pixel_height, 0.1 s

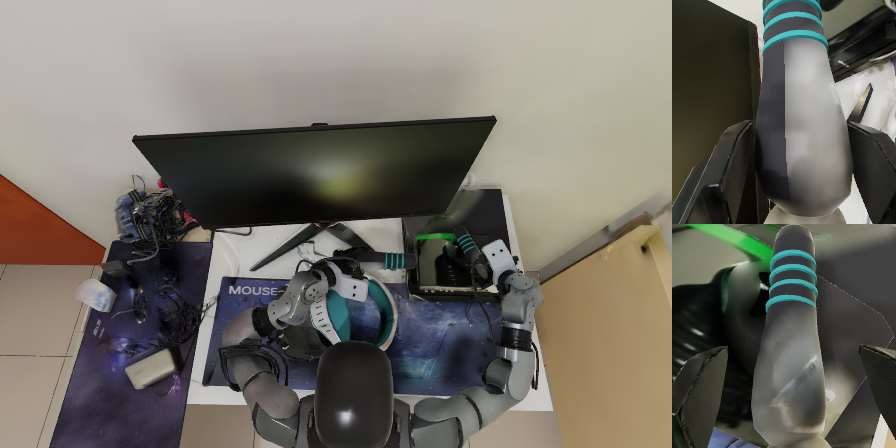R 372 890 329, -17 70 69, 90 -16 39, 71. L 63 815 300, 74 47 49, -8 78 -62, 53. Camera 1047, 0 90 44, 100 0 0

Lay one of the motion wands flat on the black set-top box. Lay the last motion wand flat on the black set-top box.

R477258192509483493501 L363261232500500500460
